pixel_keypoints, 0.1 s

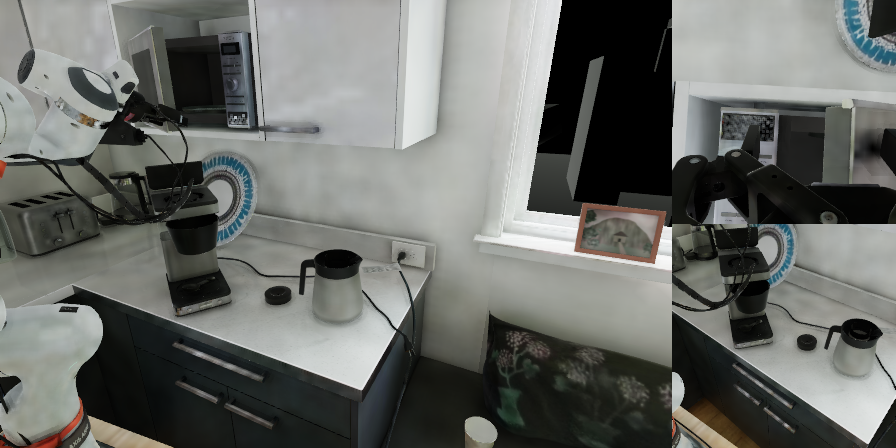R -435 -273 1004, 41 6 91, -90 -12 42, 87. Camera 649, -2 -94 -35

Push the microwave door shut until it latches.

R323331553374352538350350546
